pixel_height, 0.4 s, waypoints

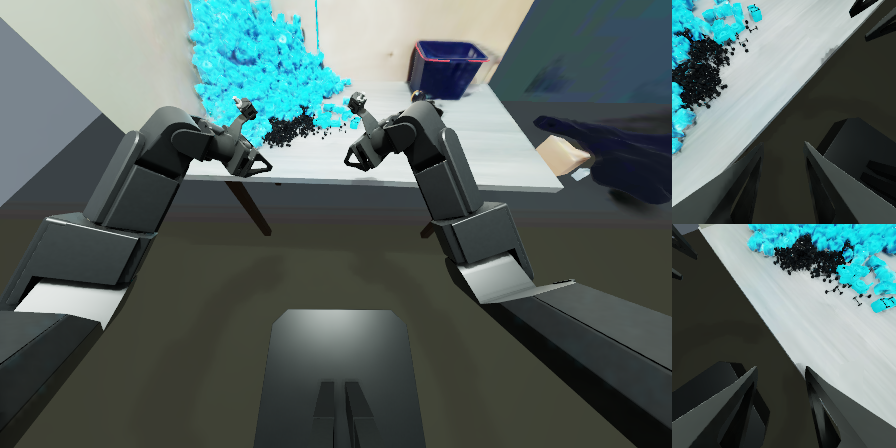R 50 332 388, -54 74 40, 60 0 80, 53. L -179 333 365, 50 76 41, 64 0 -77, 44. Base. Camera 453, 1 87 49, 100 -1 0

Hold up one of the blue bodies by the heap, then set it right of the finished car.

R354156121500500500499 L263162120500500500499 B520501500
